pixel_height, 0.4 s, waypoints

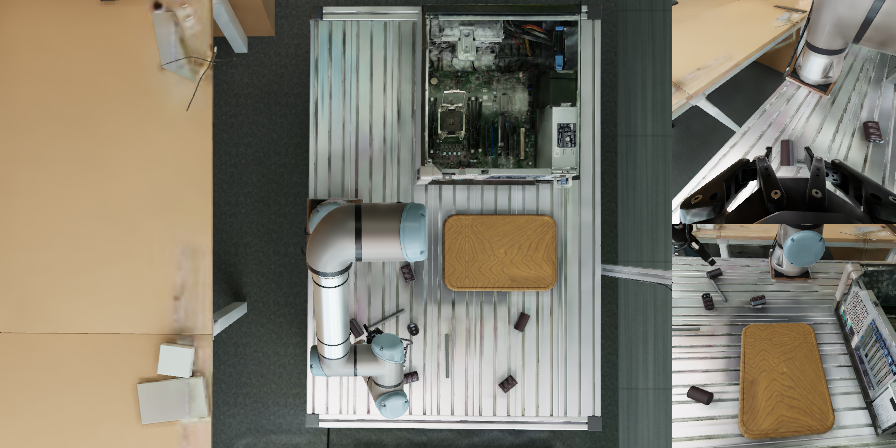R 14 1932 -261, -27 87 41, 84 0 54, 55. Camera 2010, -2 100 2, 100 2 0

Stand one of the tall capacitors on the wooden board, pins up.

R355329021500500500499
